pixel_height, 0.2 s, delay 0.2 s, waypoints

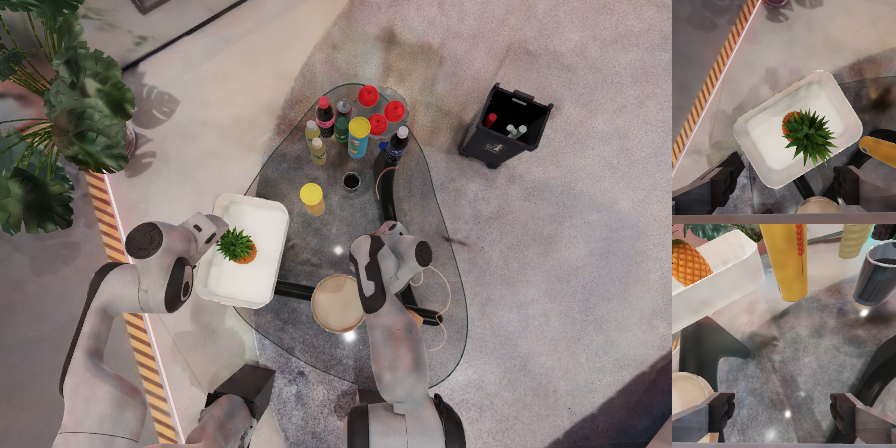R 74 1155 117, -49 86 16, 62 21 76, 76. L -361 915 76, 0 100 0, 66 0 75, 78. Camera 1234, -2 99 16, 100 2 0

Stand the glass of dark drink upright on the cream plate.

R366227084529508519502 L204253320500500500500
